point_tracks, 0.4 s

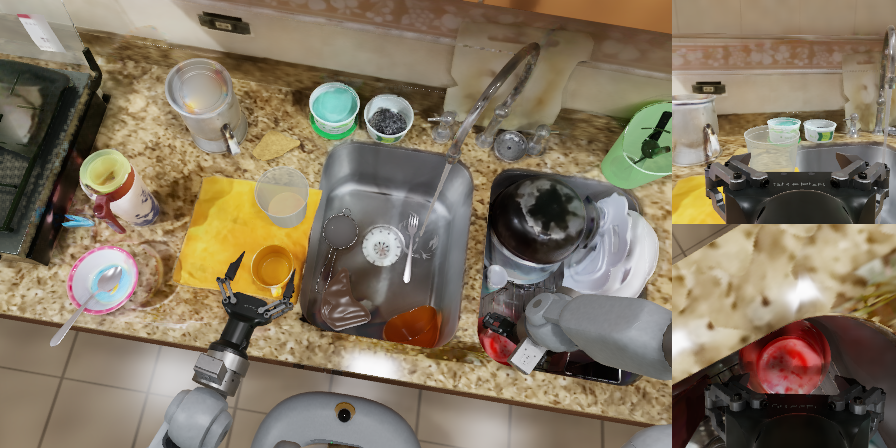R 379 268 1105, 0 34 94, -77 -60 21, 101. L -124 67 911, 32 -84 44, 95 31 -11, 100. Camera 1265, 0 -33 -94
0: (522.7, 336.0, 0.992)
1: (526.4, 359.9, 1.093)
2: (481.0, 325.1, 1.118)
10: (243.5, 319.4, 0.858)
11: (300.0, 270.1, 0.904)
12: (239.8, 249.8, 0.917)

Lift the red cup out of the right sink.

0: (517.9, 337.7, 1.016)
1: (522.1, 361.2, 1.116)
2: (477.5, 326.9, 1.142)
10: (243.6, 319.6, 0.858)
11: (300.4, 270.5, 0.904)
12: (239.6, 249.8, 0.918)
